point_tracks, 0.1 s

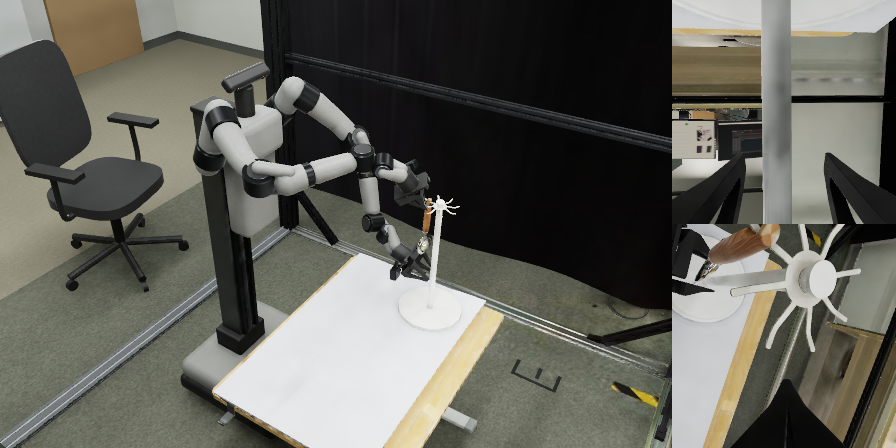R 257 -50 1747, 56 64 53, 82 -36 -43, 0. L 301 162 1977, 79 60 -14, 51 -50 71, 49. Camera 1393, 0 -83 -56
0: (404.6, 178.4, 1.683)
1: (422.3, 207.9, 1.752)
2: (428.5, 205.3, 1.743)
10: (399.0, 251.6, 1.994)
11: (432.8, 268.2, 2.001)
12: (424.3, 279.9, 1.953)

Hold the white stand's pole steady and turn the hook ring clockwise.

0: (405.1, 177.8, 1.684)
1: (423.0, 207.3, 1.752)
2: (429.1, 204.7, 1.744)
10: (400.0, 252.4, 1.991)
11: (433.6, 269.4, 2.000)
12: (425.1, 281.2, 1.950)
